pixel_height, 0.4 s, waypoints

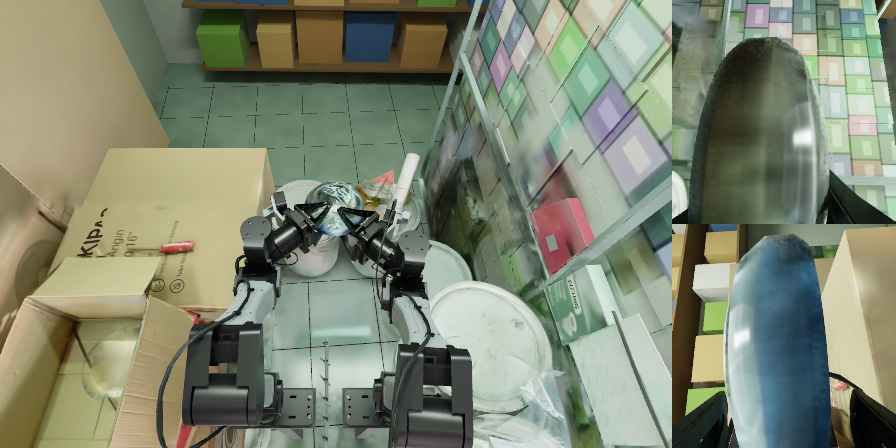R 28 679 439, -73 3 68, -1 100 -5, 71. L -10 672 460, 75 2 66, 0 -100 3, 39. Camera 1041, 1 84 54, 100 -2 0

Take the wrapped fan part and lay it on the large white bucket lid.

R339213371502502499501 L322208372501491500490
